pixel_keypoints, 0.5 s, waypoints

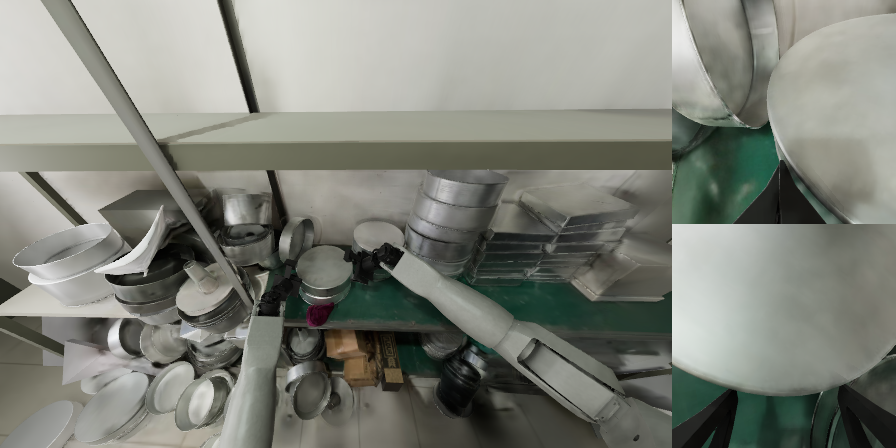R 75 198 786, -52 44 73, 22 -76 61, 72. L -171 215 786, 17 -18 97, 96 27 -11, 0. Base. Camera 730, -1 -80 -60

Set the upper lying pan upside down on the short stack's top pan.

R532560486510589479513559483 L453599499469578495464575497 B500500500
